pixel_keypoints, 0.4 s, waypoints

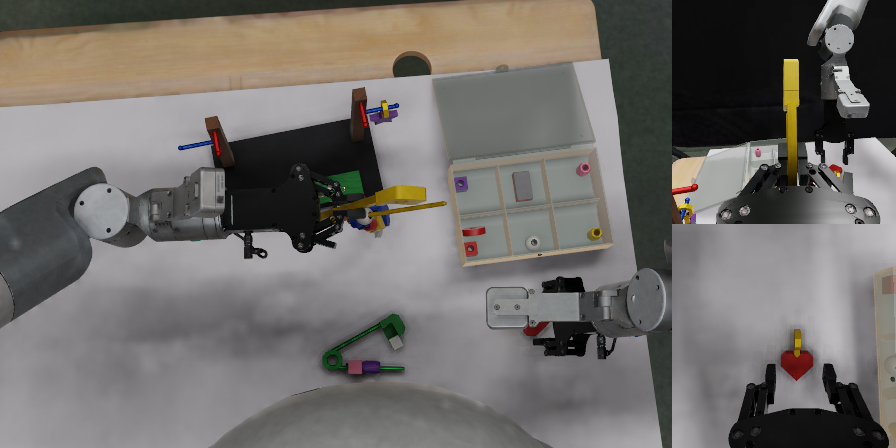R 248 113 1131, -30 16 94, 0 -99 17, 44. L 19 -18 985, 99 -4 -11, 3 99 -14, 8. Camera 1190, 0 -19 -98

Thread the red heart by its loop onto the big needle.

R758632512704687510702601511 L404481499518488500518459500
